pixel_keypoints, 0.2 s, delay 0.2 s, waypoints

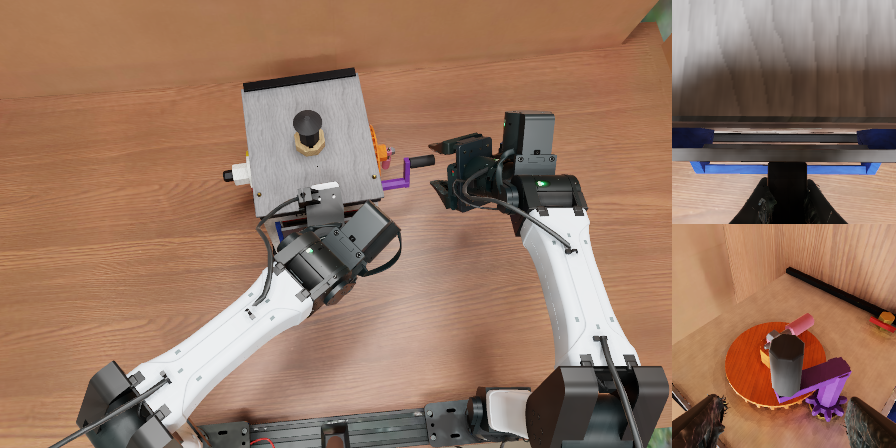R 164 -95 800, -51 -25 82, 12 93 36, 54. L -18 22 792, -7 -22 97, 99 -17 3, 17. Camera 947, -1 -34 -94

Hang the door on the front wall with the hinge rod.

R656432503597377501600447504 L494541500498506499479510499
